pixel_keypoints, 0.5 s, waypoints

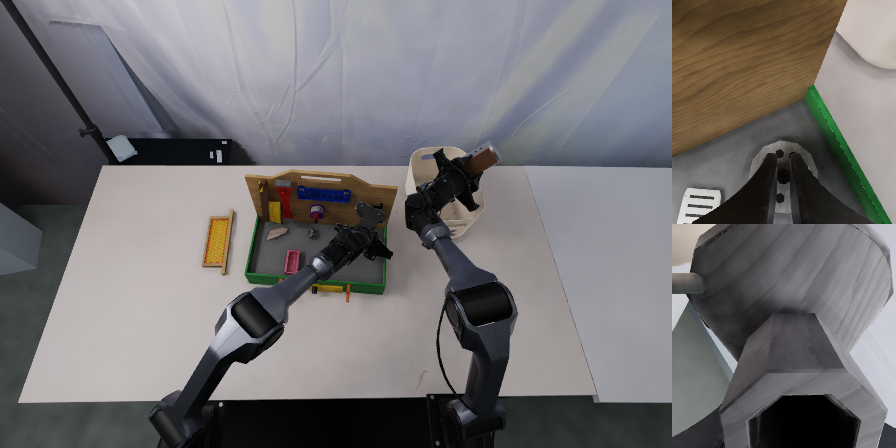R 331 -138 905, 70 -51 49, -56 -83 -7, 40. L 91 38 1011, 29 -4 96, 86 46 -24, 8. Camera 988, 2 -48 -88

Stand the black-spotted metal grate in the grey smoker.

R614459499641433508639422504 L523526500537523501530518499
